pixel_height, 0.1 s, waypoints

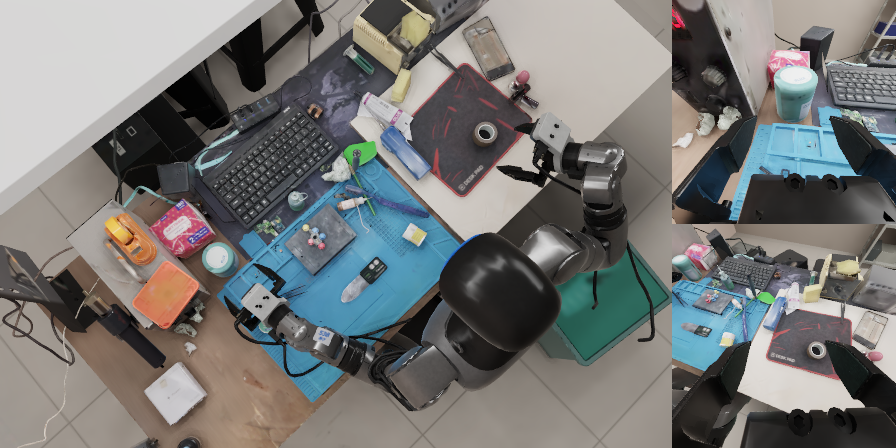R 327 999 356, -73 59 34, 45 5 89, 82. L -180 1139 123, -71 35 61, 65 -1 76, 81. Camera 1201, 0 98 21, 100 0 0

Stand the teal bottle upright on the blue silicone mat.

R512149202 L242278067501498501501
